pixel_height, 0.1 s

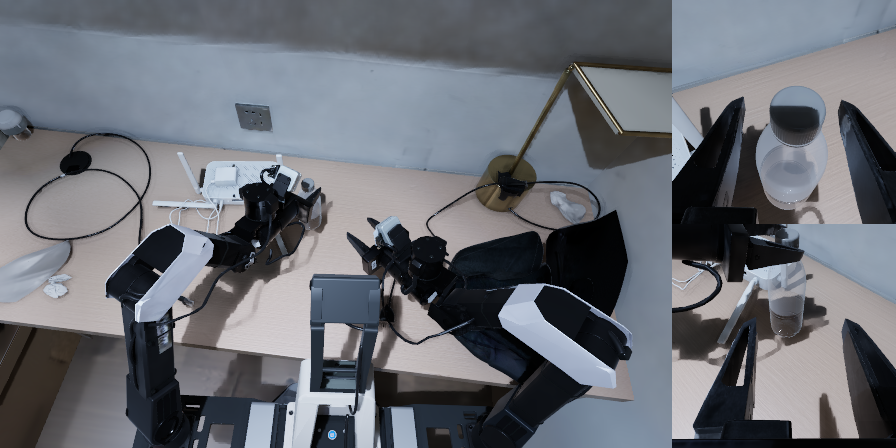R 67 714 379, -61 22 76, 78 0 62, 50. L -51 753 510, 47 29 83, 87 1 -50, 53. Camera 926, 2 88 48, 100 -2 0

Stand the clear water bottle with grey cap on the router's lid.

R362230213500500500499 L307186170499501500461
